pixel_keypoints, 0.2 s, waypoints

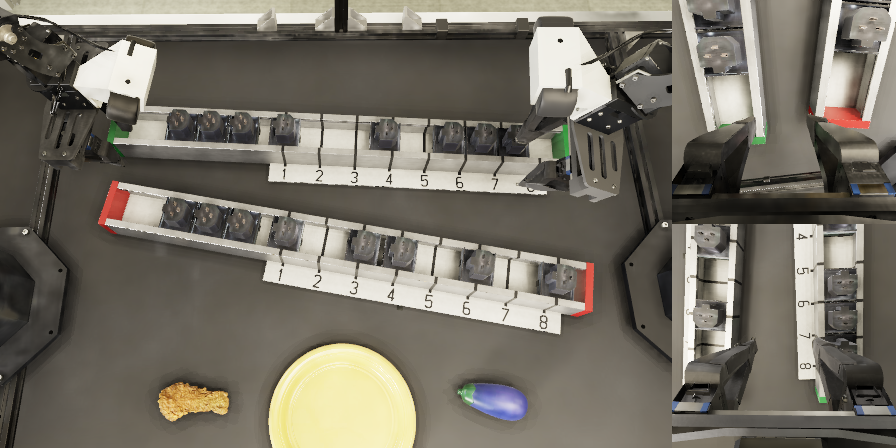R 218 -76 585, -41 25 88, 10 -94 32, 51. L -276 -106 659, 17 34 92, -11 94 -33, 45. Camera 684, -1 -32 -95

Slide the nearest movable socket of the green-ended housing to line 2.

R765265495674392494672303496 L225263511283380511292319508
